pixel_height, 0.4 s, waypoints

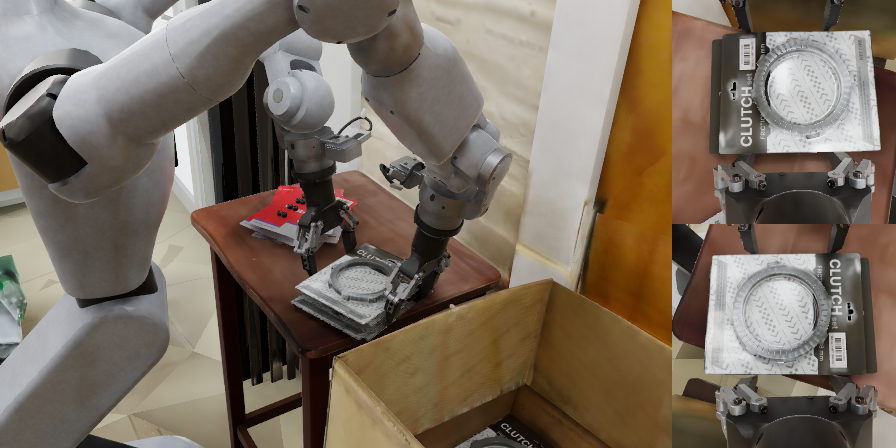R 113 639 833, -17 97 15, 66 0 76, 89. L -1 639 933, 17 98 -15, -66 0 -75, 89. Camera 651, 0 50 86, 100 -1 0

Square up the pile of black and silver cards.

R411307020500500500501 L330265022500500500501
